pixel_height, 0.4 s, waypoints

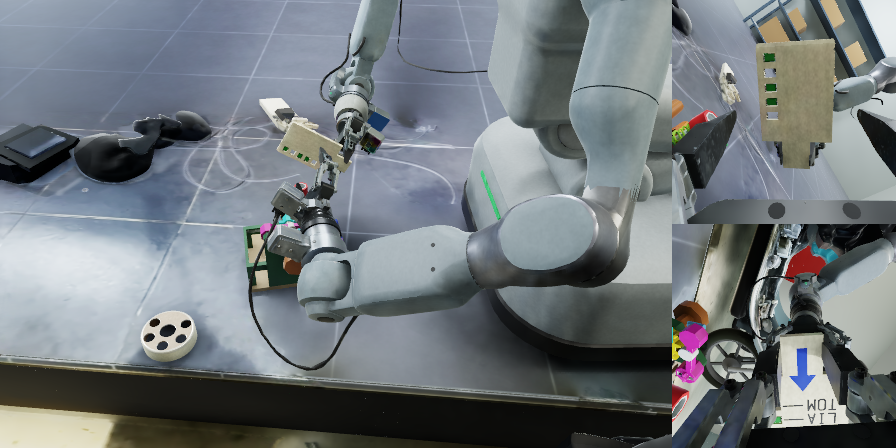R 13 613 892, -11 7 -99, 47 -87 -12, 32. L -50 579 835, -13 -6 99, 50 -87 1, 92. Camera 873, 0 65 76, 100 0 0

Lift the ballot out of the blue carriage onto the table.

R339168263488498502493 L310167294500500500499
